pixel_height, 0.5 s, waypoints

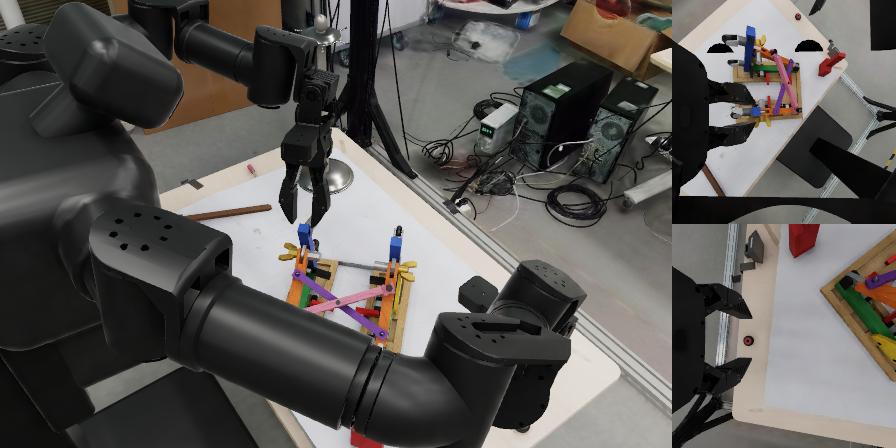R 303 914 522, 5 100 2, 76 -5 64, 79. L -61 768 809, -7 97 -24, -96 0 27, 35. Camera 977, 0 70 72, 100 0 0

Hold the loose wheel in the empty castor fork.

R528403056497512506501 L304218209500500500502
